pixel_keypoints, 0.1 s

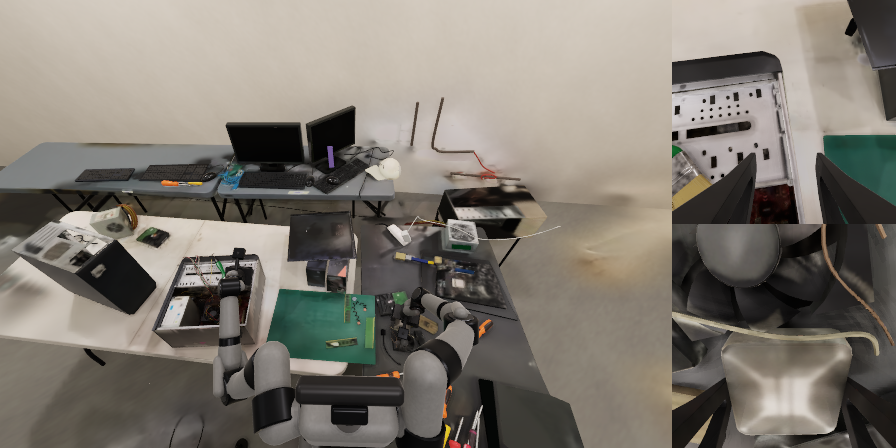R 297 435 1238, 3 68 73, -95 -22 24, 69. L -366 196 1157, 8 -3 100, 99 6 -8, 39. Camera 1223, -2 -68 -73

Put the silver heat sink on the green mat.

R572624485573646490562641482 L399581500420572500404570500
